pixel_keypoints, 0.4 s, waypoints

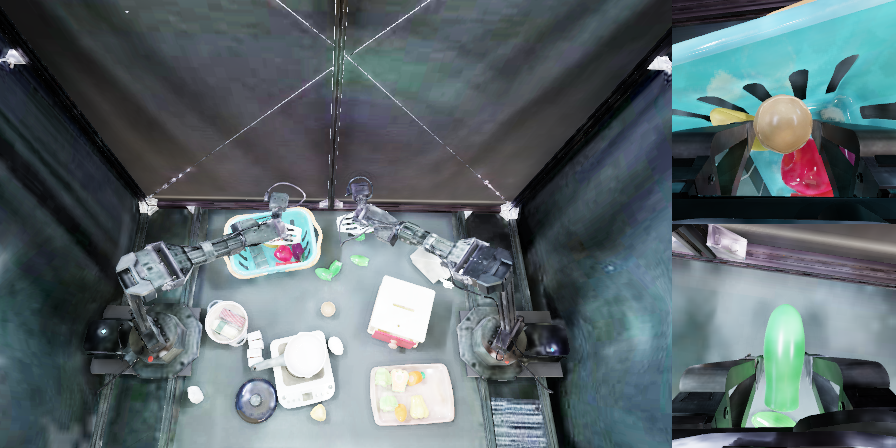R 72 12 1304, -6 14 99, 99 -12 7, 31. L -181 38 1283, -8 6 99, 99 11 8, 42. Camera 1252, 4 -41 -91

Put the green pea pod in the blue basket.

R528495493517505494528503494 L439516500449520500433517500
